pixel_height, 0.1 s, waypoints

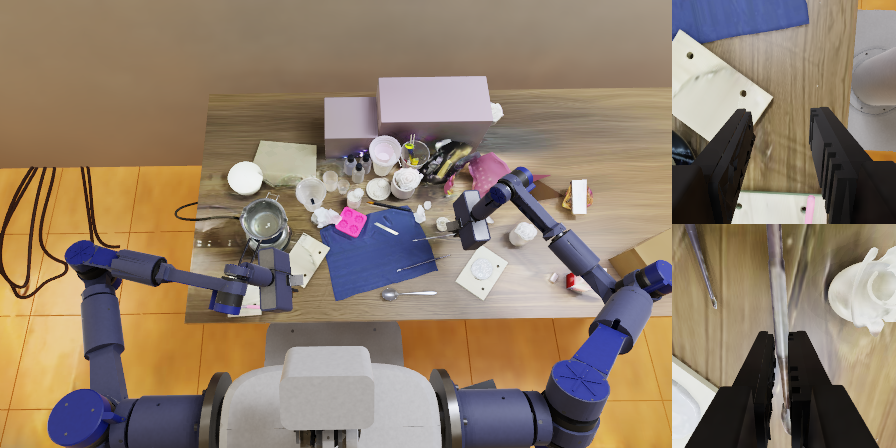R 362 1239 432, -11 99 -1, -12 0 99, 5. L -118 1144 251, 33 94 9, 9 7 -99, 23. Camera 1310, 0 94 35, 100 0 0

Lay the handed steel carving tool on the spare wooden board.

R457234068499502499495 L301284185494500494501
